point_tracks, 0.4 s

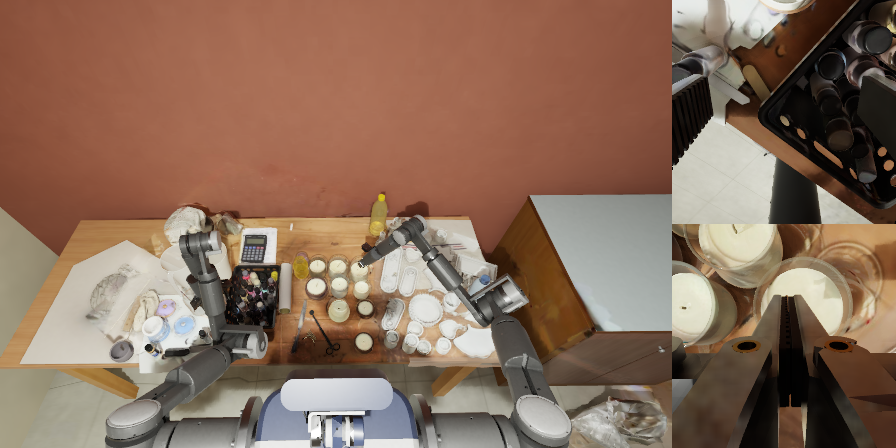R 100 157 1326, -30 36 89, 76 -47 44, 1. L -416 283 1184, 1 68 74, 75 -49 44, 74. Camera 1277, 0 -62 -79
0: (373.6, 255.6, 1.219)
1: (359.6, 265.3, 1.321)
2: (363.4, 262.6, 1.330)
10: (207.7, 286.2, 1.096)
11: (229.3, 296.8, 1.205)
12: (205.2, 312.8, 1.164)

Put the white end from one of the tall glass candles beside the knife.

0: (355.6, 277.0, 1.170)
1: (342.1, 284.1, 1.273)
2: (346.2, 281.4, 1.281)
10: (207.5, 285.7, 1.096)
11: (229.0, 296.3, 1.206)
12: (204.9, 312.2, 1.164)
